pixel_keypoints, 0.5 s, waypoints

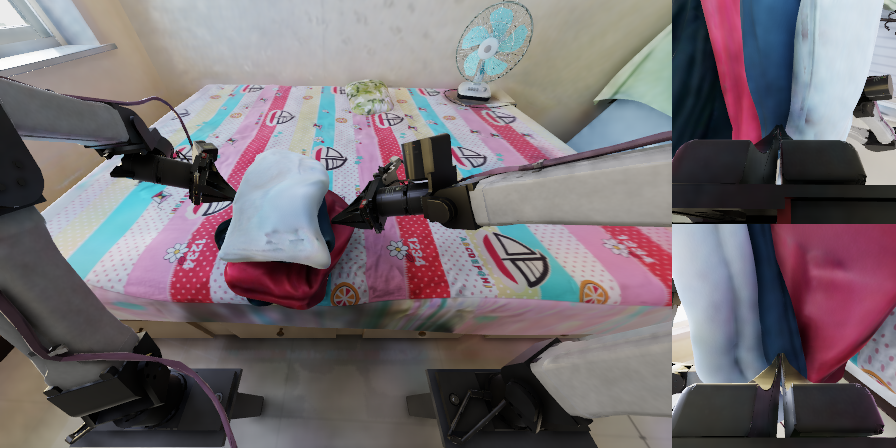R 5 -13 439, -82 4 57, 44 68 59, 0. L -228 -64 477, 86 13 49, 46 -64 -62, 0. Camera 468, 0 -66 -75

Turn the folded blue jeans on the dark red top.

R556491489498493483502504483 L344444520408457508407466508
